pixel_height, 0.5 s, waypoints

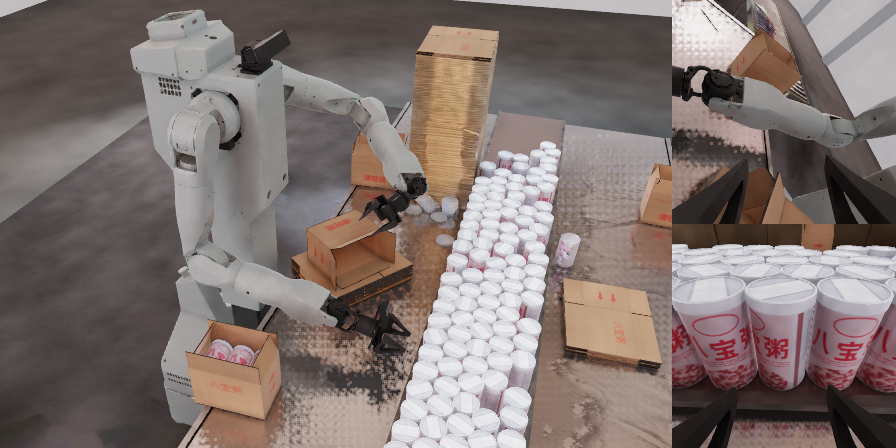R 196 1261 1243, 92 24 -30, -31 0 -95, 66. L 97 1040 1510, -72 25 -65, -59 -71 39, 58. Camera 1353, 0 56 83, 100 0 0

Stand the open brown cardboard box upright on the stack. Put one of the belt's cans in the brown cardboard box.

R404341092500500500501 L377225275523573463501
